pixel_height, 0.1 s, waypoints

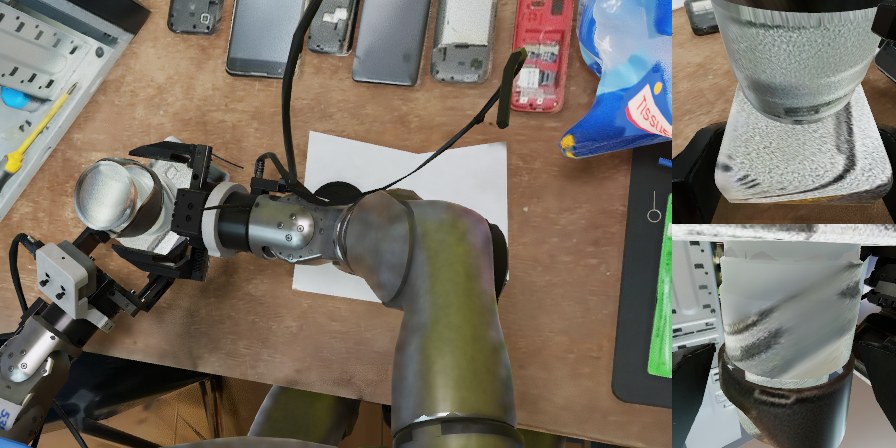R -384 604 69, -98 7 19, -19 0 -98, 80. L -403 671 50, 53 36 77, 82 0 -57, 67. Camera 709, -31 95 7, 95 31 0

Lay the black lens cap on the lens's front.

R177210115500500499501 L154227037500500499483
